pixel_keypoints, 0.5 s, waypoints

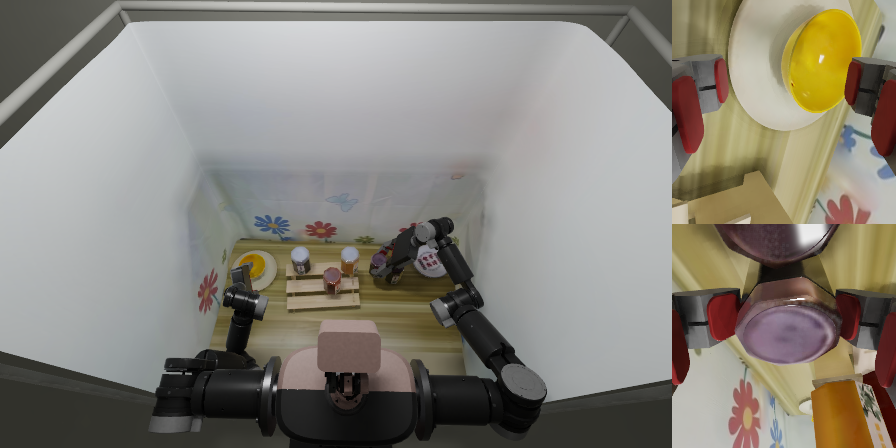R 182 172 1362, -43 40 81, -33 77 -55, 58. L -363 237 1336, -11 5 99, -16 -99 3, 106. Camera 1314, 0 -57 -82

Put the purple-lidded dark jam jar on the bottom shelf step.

R558540483542549474541557494 L411588500414560500419603500
